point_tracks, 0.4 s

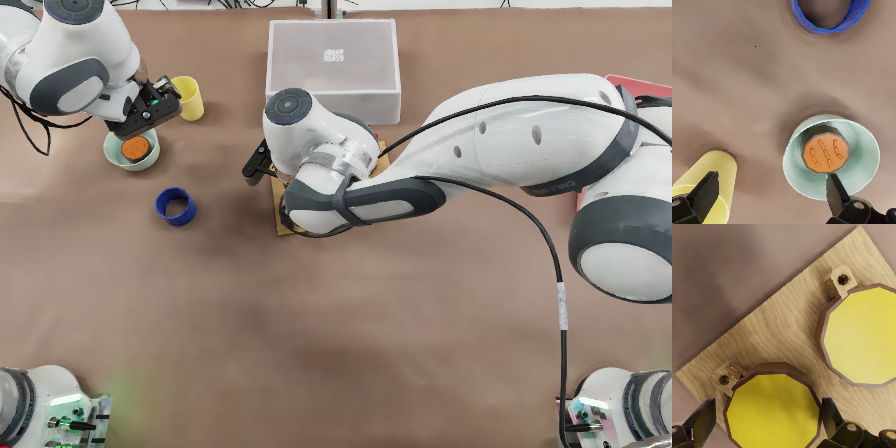R -62 -38 923, 1 38 93, 45 -83 33, 84. L -391 -219 894, -11 21 97, -84 51 -20, 84. Camera 867, 0 -37 -93
0: (303.2, 180.6, 0.812)
1: (296.1, 226.5, 0.906)
2: (318.7, 187.5, 0.941)
10: (130.0, 90.9, 0.777)
11: (127.2, 131.5, 0.883)
12: (173.1, 108.9, 0.905)

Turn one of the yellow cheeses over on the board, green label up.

0: (301.9, 179.5, 0.814)
1: (294.8, 225.1, 0.908)
2: (317.3, 186.0, 0.942)
10: (130.3, 91.2, 0.778)
11: (127.4, 131.8, 0.884)
12: (173.4, 109.1, 0.905)
